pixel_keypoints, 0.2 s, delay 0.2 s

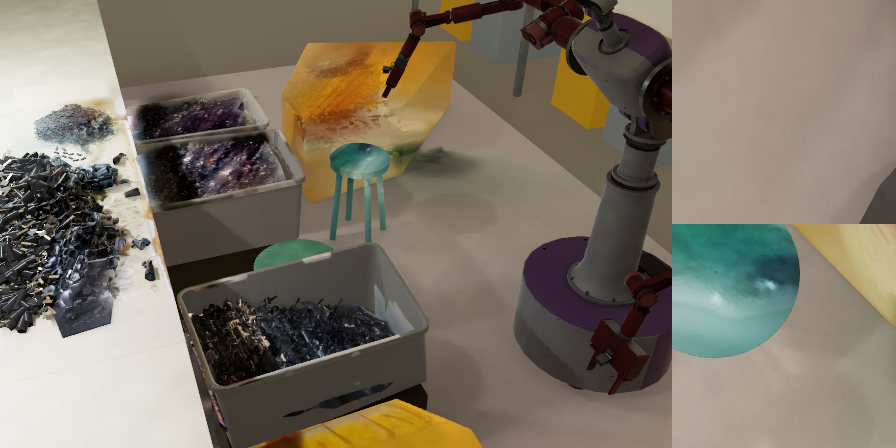R 211 -551 2866, -33 59 74, 28 -68 67, 92. L 778 451 2073, -23 84 49, -33 -54 77, 92. Base. Camera 1077, 0 -83 -56

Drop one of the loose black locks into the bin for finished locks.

R543223453525269451533248454 L781684500752710500776750500 B500500500
